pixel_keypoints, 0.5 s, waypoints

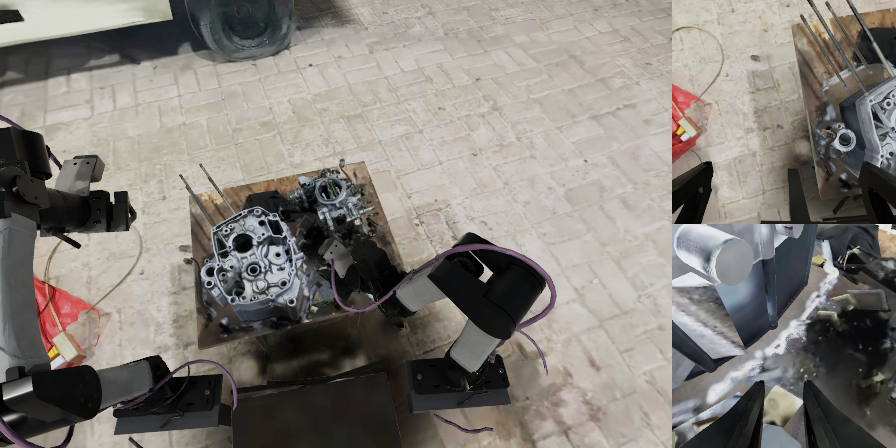R -28 108 897, -72 -10 68, 52 -73 44, 24. L -422 -13 673, -4 7 100, 100 -7 5, 90. Camera 872, 0 -52 -85

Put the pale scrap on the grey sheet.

R527588491491586510500569505 L225479500
